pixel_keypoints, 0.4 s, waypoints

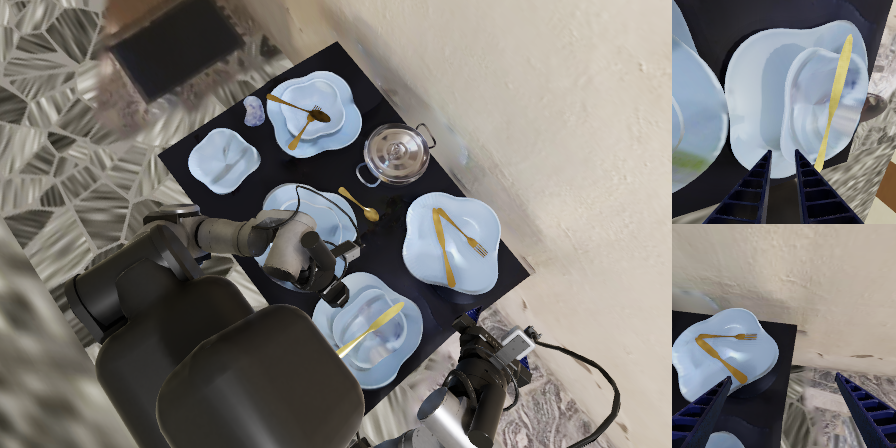R 338 209 855, 54 -44 72, 73 67 -13, 103. L 7 184 991, 35 49 80, 65 48 -59, 25. Camera 1098, 0 -25 -97

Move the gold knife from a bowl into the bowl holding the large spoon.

L523627502539668501526643505
